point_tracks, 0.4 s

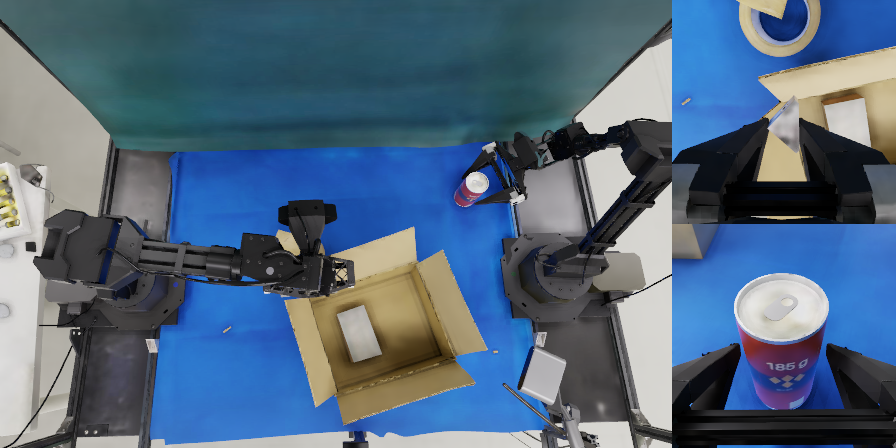R 326 -84 1011, -86 43 28, -36 -89 26, 64. L -53 97 779, -10 13 99, 99 -5 11, 20. Camera 1006, 0 -27 -96
0: (522.1, 165.6, 0.978)
1: (480.7, 204.6, 1.000)
2: (465.0, 173.7, 1.022)
10: (310.1, 276.3, 0.661)
11: (318.1, 276.0, 0.781)
12: (296.3, 277.4, 0.777)

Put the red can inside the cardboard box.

0: (521.5, 165.9, 0.979)
1: (479.8, 204.2, 1.001)
2: (464.8, 174.6, 1.023)
10: (335.2, 297.2, 0.670)
11: (333.4, 289.9, 0.790)
12: (322.8, 291.3, 0.788)
